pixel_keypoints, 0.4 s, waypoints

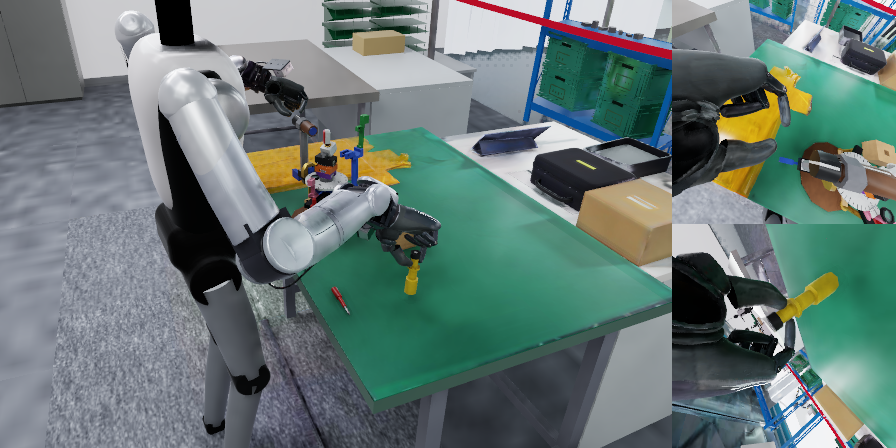R 168 82 1161, 27 96 6, 85 -27 45, 14, tips 63 135 58, 40 128 140, 26 100 68, 2 107 72, -20 113 68. L -118 -326 1575, 31 93 -20, -95 29 -14, 22, tips 49 -126 86, 7 -127 145, -8 -97 68, -29 -99 69, -49 -97 67. Camera 768, 0 -86 -51

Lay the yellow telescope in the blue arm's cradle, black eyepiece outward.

R579381391576468439584463435m500500500r500500500 L448280500452337500468329500t500500500i500501500l500500500
